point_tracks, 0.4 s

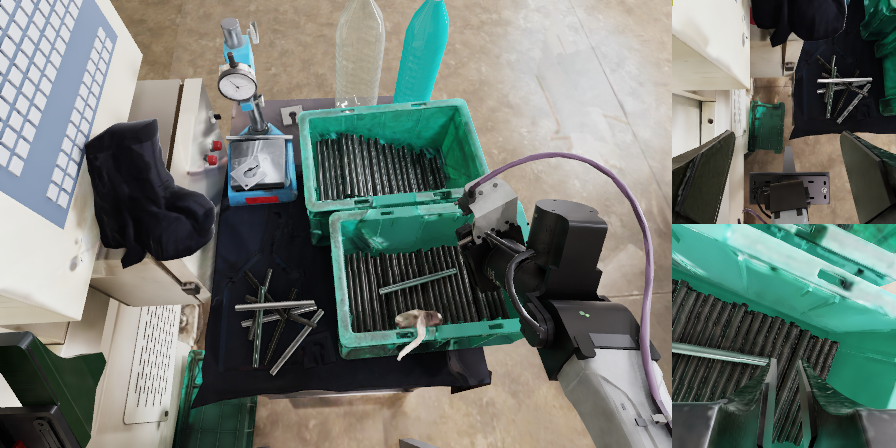R 209 42 604, -23 -36 90, 89 -46 4, 18. L -246 115 318, -4 -47 88, 100 -4 2, 87. Camera 706, 0 -44 -90
0: (521.8, 291.0, 0.496)
1: (460.2, 256.7, 0.603)
2: (481.4, 245.5, 0.605)
10: (-107.7, 538.2, 0.212)
11: (101.0, 361.9, 0.319)
12: (-32.2, 367.5, 0.317)

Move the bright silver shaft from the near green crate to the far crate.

0: (524.0, 280.4, 0.492)
1: (450.5, 270.1, 0.596)
2: (464.4, 251.5, 0.604)
10: (-107.8, 538.1, 0.212)
11: (101.0, 361.7, 0.319)
12: (-32.2, 367.4, 0.317)
